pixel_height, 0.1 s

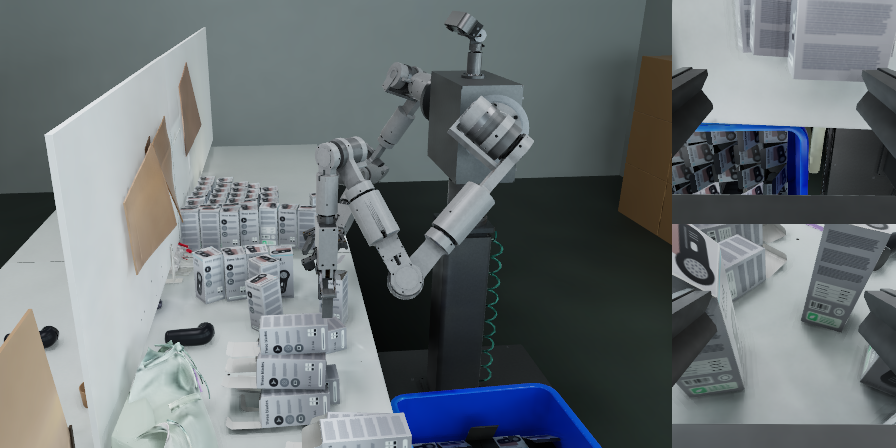R -58 759 1806, -39 47 -79, -90 -4 43, 73. L -25 673 1301, -2 100 -1, -11 1 99, 74. Camera 935, 0 34 94, 100 0 0

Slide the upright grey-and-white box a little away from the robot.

R342287081505501494501 L326307261500500500500
